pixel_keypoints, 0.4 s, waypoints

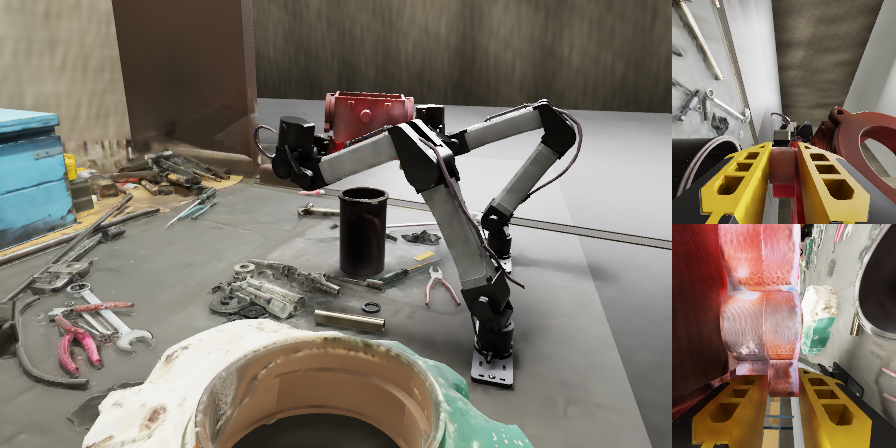R 165 -163 1188, -47 31 -83, -4 93 37, 24. L -19 -178 1206, 49 -30 82, 4 -93 -37, 24. Camera 563, 0 -94 -35

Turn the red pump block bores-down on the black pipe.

R580402513564411518564423510 L464429511488406516489419508
